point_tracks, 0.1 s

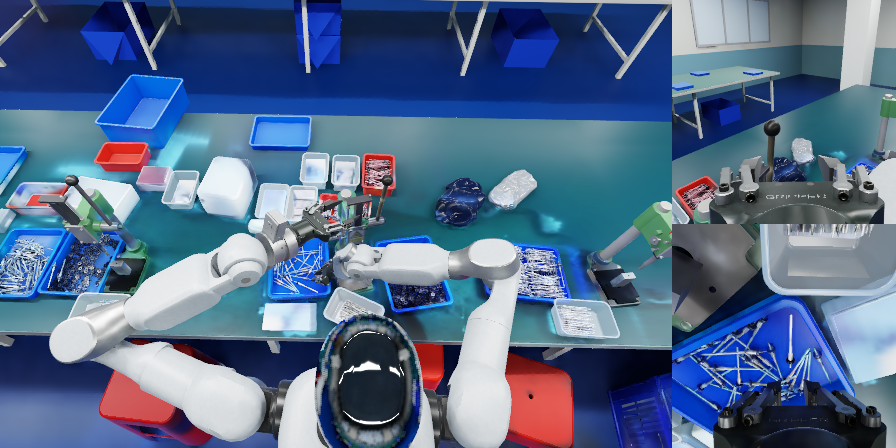R -75 187 1276, -51 28 81, -42 74 -52, 22. L 29 -36 888, 73 -37 58, 66 62 -43, 60. Camera 1273, 1 -57 -82
0: (331.8, 271.3, 1.179)
1: (317.4, 272.4, 1.287)
2: (311.9, 282.3, 1.265)
10: (310.2, 227.9, 0.819)
11: (359.1, 219.5, 0.871)
12: (337.2, 199.7, 0.905)

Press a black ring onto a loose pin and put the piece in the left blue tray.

0: (331.4, 271.7, 1.177)
1: (316.9, 272.8, 1.286)
2: (311.5, 282.6, 1.264)
10: (310.3, 227.8, 0.819)
11: (359.2, 219.6, 0.871)
12: (337.2, 199.7, 0.905)
